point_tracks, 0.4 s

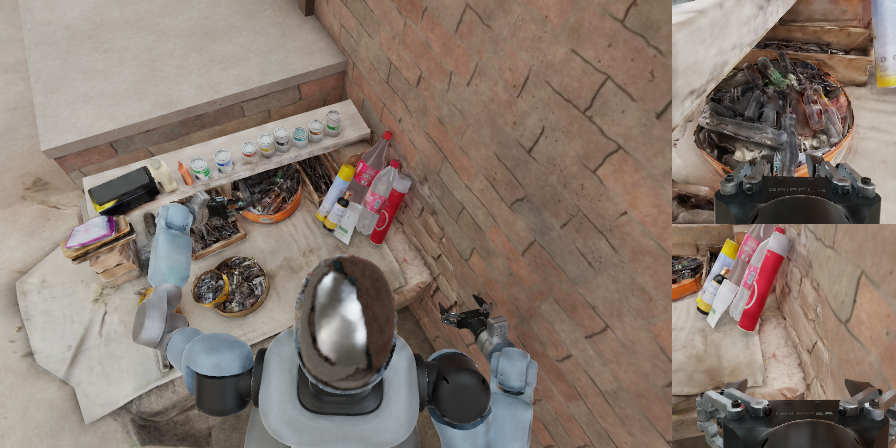R 350 219 1202, -19 -38 91, 97 -20 12, 104. L -349 -68 1489, 47 -18 87, 69 69 -23, 34. Camera 1375, 2 -51 -86
0: (476.0, 323.3, 1.093)
1: (435.7, 303.5, 1.195)
2: (475.3, 294.0, 1.209)
10: (216.1, 210.1, 1.385)
11: (244.6, 210.2, 1.483)
12: (235.2, 200.1, 1.496)

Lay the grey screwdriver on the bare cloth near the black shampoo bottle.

10: (220.1, 210.5, 1.410)
11: (247.8, 210.7, 1.508)
12: (238.7, 200.9, 1.520)
